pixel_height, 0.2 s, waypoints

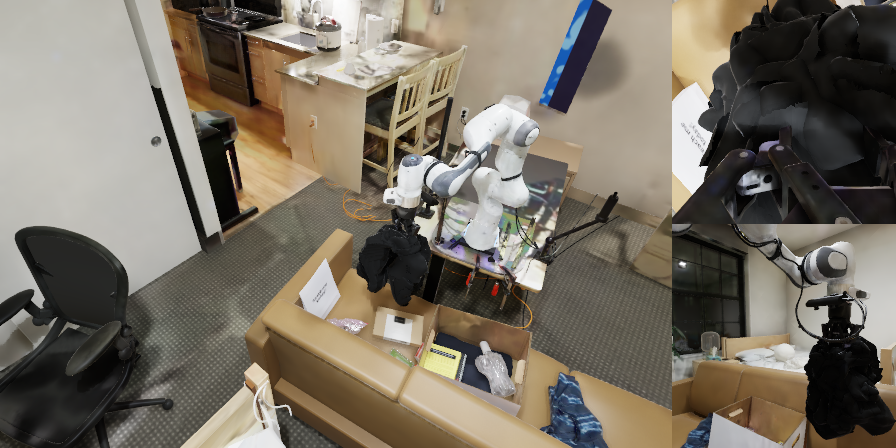R 264 1048 1110, 2 100 -3, 54 -4 -84, 52. Camera 1680, 0 66 75, 100 0 0

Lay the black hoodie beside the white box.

R430231691503504502460
